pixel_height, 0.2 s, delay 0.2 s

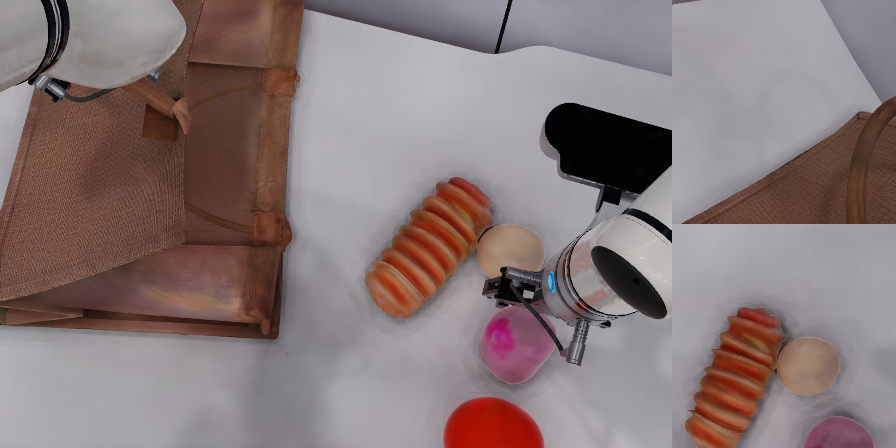R 166 869 258, -3 98 19, 97 8 -24, 53. L -202 767 434, -25 89 38, 57 -18 80, 6. Camera 989, 0 94 35, 100 0 0

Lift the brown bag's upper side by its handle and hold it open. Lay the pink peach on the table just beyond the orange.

R556296125510467498501 L077051223500500500494
